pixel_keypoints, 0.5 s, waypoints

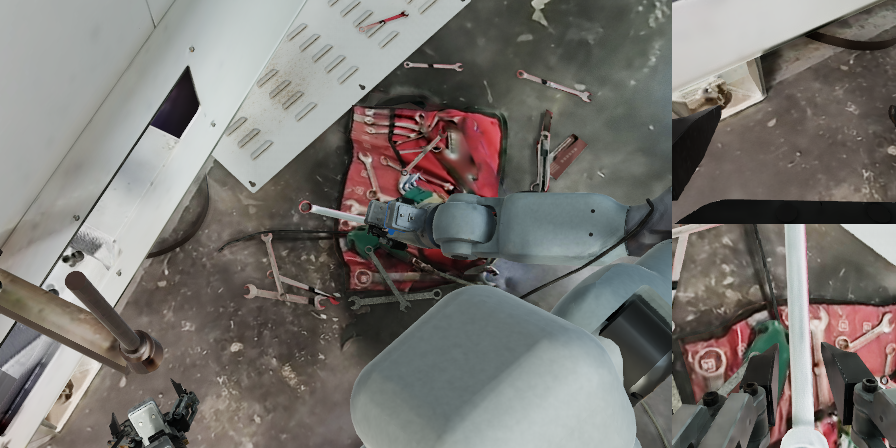R 72 -3 1553, -42 -3 91, 22 -97 7, 29. L -310 276 1340, -44 -41 80, 85 -49 21, 101. Camera 1587, 0 -38 -93

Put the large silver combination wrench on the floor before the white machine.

R501537496475574491471559491
